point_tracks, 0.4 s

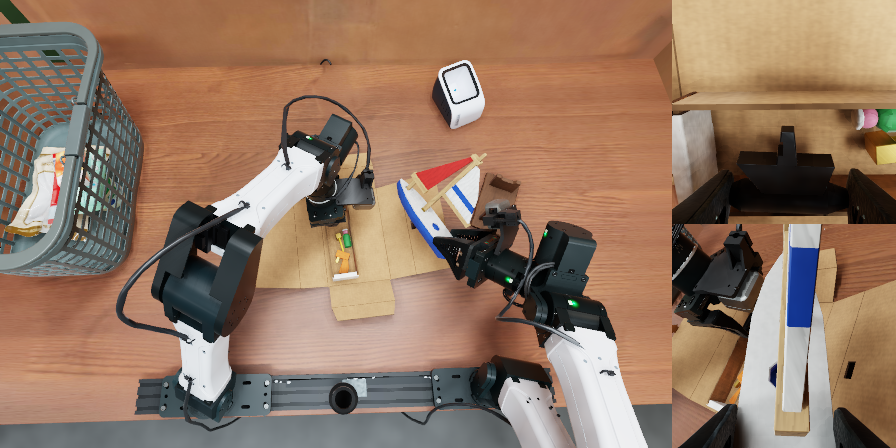R 195 27 676, -68 -39 62, 72 -25 64, 44. L -13 -26 802, 14 31 94, 13 94 -33, 51. Camera 793, 0 -33 -95
0: (513.2, 271.4, 0.602)
1: (436.9, 244.8, 0.655)
2: (456.6, 234.6, 0.696)
10: (319.7, 188.6, 0.689)
11: (332.1, 227.4, 0.790)
12: (327.7, 195.7, 0.814)

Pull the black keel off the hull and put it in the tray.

0: (513.2, 271.4, 0.602)
1: (444.0, 241.2, 0.669)
2: (450.1, 238.0, 0.682)
10: (319.6, 188.5, 0.688)
11: (332.6, 229.8, 0.788)
12: (327.2, 193.3, 0.815)
